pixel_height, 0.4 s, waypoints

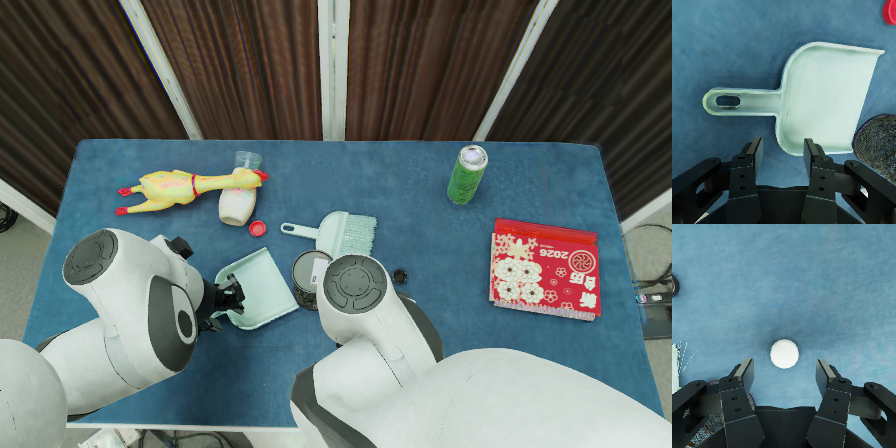R 13 814 130, 0 100 0, -18 0 -98, 55. L -200 799 156, 22 97 -1, 79 -18 59, 38. Camera 873, -1 93 38, 100 1 0

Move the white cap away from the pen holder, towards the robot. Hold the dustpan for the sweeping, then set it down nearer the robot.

R350335023500500500500 L232320031500497499501
